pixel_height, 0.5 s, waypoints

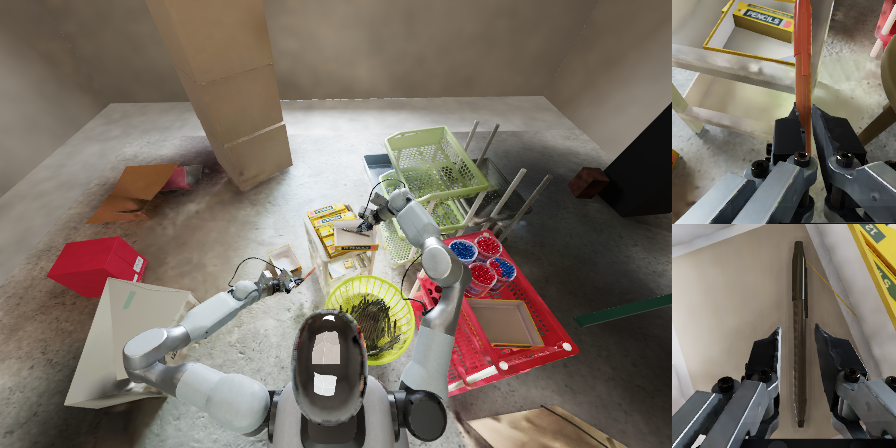R 86 963 753, -53 83 18, 33 0 95, 22. L -180 1125 578, 66 58 48, 60 -2 -80, 8. Camera 1556, -1 77 63, 100 2 0

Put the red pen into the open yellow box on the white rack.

R358229597500500500501 L302267382506515484492
